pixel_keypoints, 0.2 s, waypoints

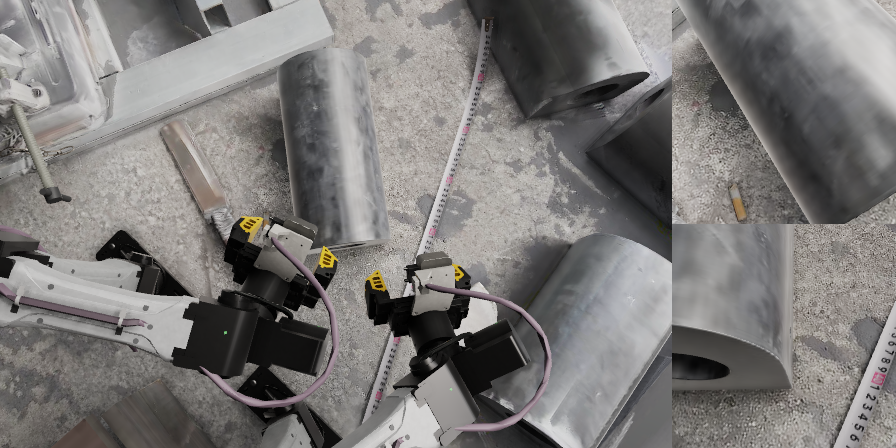R 110 74 748, -17 -68 71, 98 -14 11, 89. L -67 23 719, 25 -63 73, 91 42 4, 94. Camera 915, 0 -11 -99

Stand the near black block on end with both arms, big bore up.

R595662531532575518597546513 L433636530498553509425513517
